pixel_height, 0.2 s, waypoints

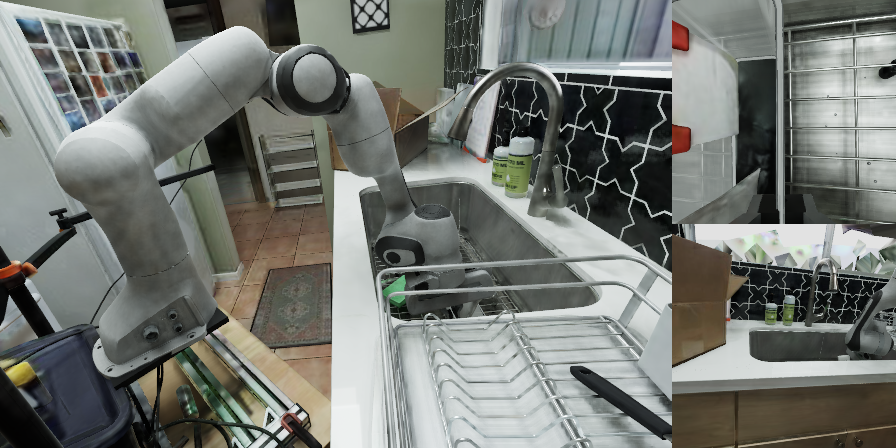R 213 575 620, 18 98 0, -98 18 0, 2. Camera 677, -5 44 90, 99 12 0

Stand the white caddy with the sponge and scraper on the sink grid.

R453316094500500499498
